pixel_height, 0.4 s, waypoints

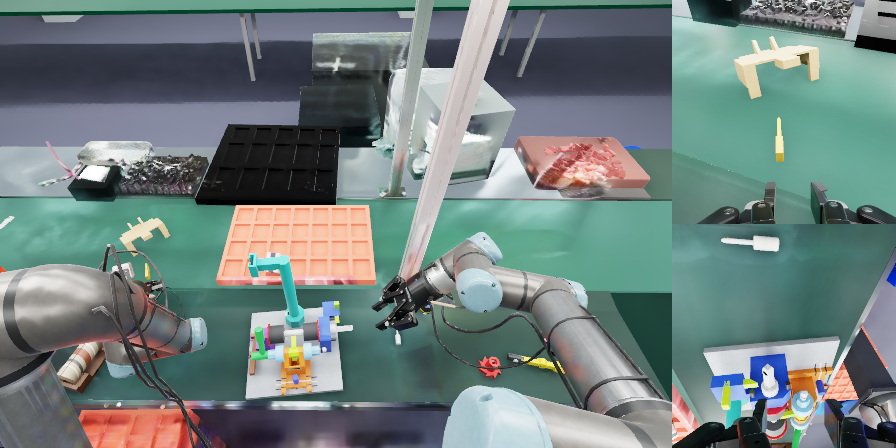R 106 812 439, -70 70 -15, 9 -12 -99, 50. L -574 924 601, -24 70 67, 94 0 33, 32. Camera 974, 0 73 68, 100 0 0

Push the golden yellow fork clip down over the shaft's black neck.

R381315163505492501499 L145277034502498500499
